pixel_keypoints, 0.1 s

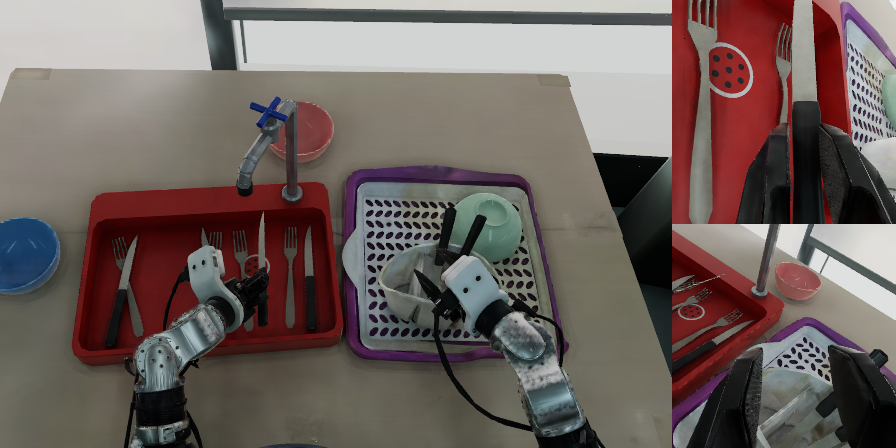R 127 56 770, -56 -53 63, 75 -66 11, 37. L -117 84 884, 39 -34 86, 77 -39 -51, 16. Camera 885, 6 -52 -85

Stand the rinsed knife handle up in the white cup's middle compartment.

R646663499565592492598542477 L368641492425570478419577473
